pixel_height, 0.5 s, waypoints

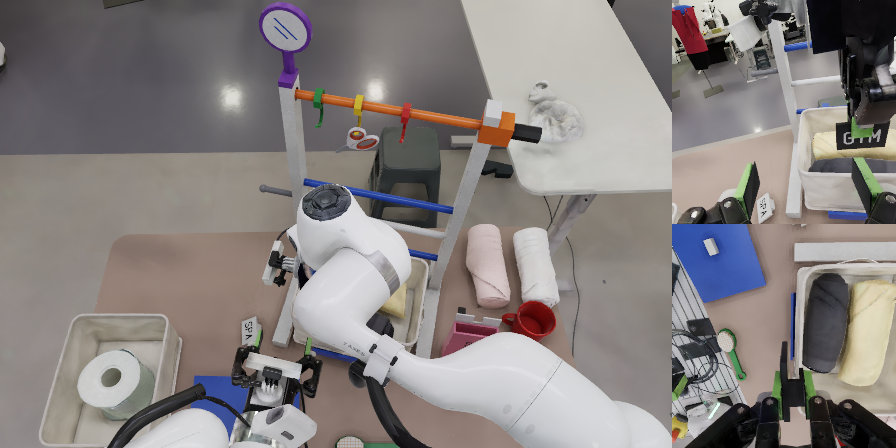R -12 909 405, 0 100 -1, 18 1 98, 21. L -94 882 336, 12 27 96, 99 7 -14, 83. Camera 1233, 0 84 55, 100 0 0

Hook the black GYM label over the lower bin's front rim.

R349326233501506499480 L218315399468508507499
